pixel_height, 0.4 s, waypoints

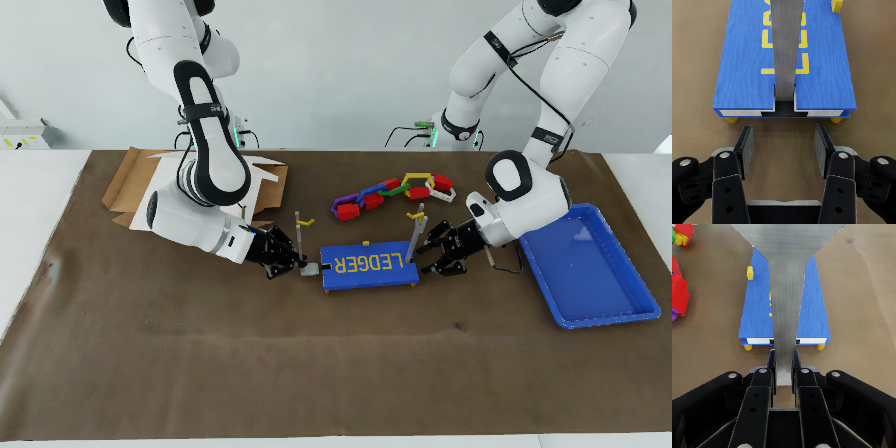R -64 807 465, 77 63 6, 9 -1 -100, 15. L 235 846 492, -71 70 -7, -10 -1 99, 52. Camera 876, 2 82 58, 100 -2 0

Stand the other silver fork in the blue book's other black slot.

R304261072501502499486 L420260031500500499501
